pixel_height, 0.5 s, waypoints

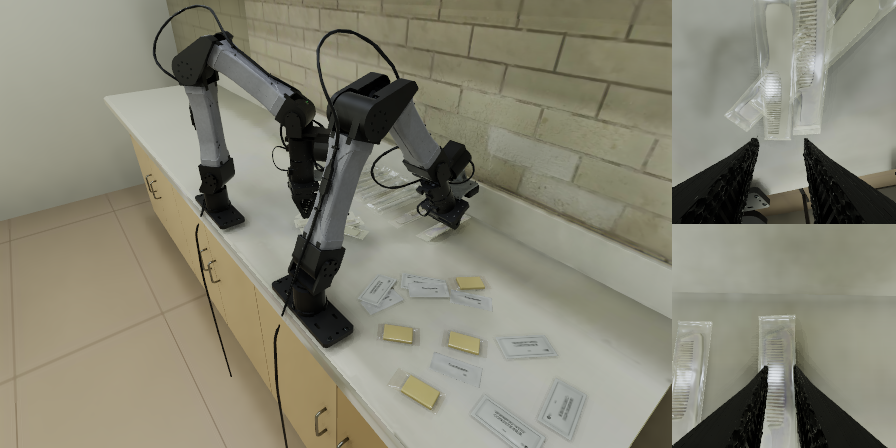R 302 544 816, 44 83 33, 61 0 -79, 27. L -82 507 823, 0 100 -1, 25 -1 -97, 50. Camera 562, 0 56 83, 100 0 0

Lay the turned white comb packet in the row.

R453223016502500500515 L302219022502499501499
